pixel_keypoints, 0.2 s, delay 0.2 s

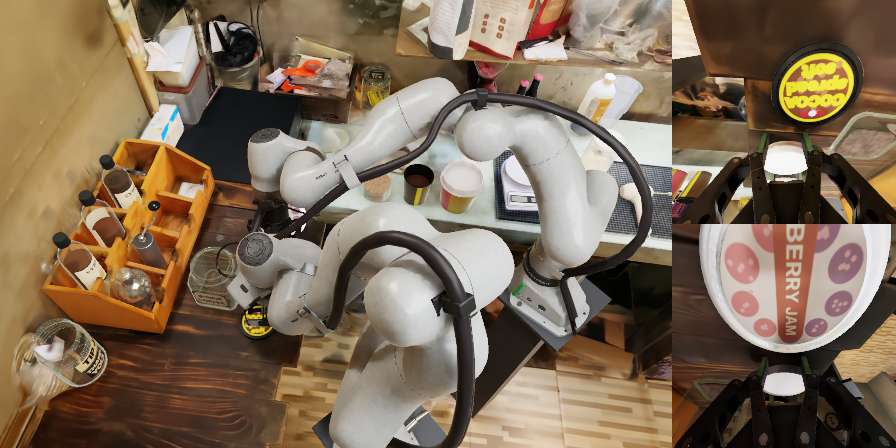R -155 68 1330, 1 78 63, 100 -1 1, 50. L -155 172 1256, -1 37 93, -100 1 -1, 50. Camera 1253, 0 -58 -82

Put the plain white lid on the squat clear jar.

R437492496430544496453544496 L433576508427595507452594507
